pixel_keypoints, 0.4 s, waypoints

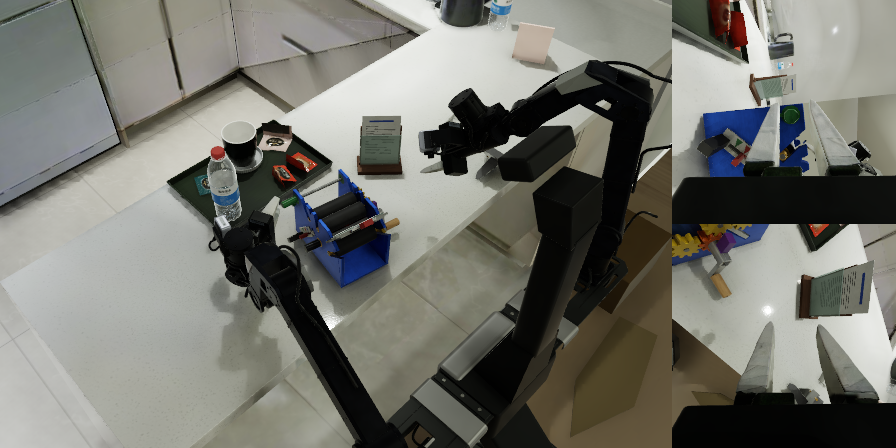R 199 -144 1404, -58 17 79, -8 -98 16, 40. L -135 -33 1390, 31 -75 59, 2 -61 -79, 28. Camera 1148, 0 -66 -75

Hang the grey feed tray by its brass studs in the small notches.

R652389508622414523626382519 L418540500438466498440489502
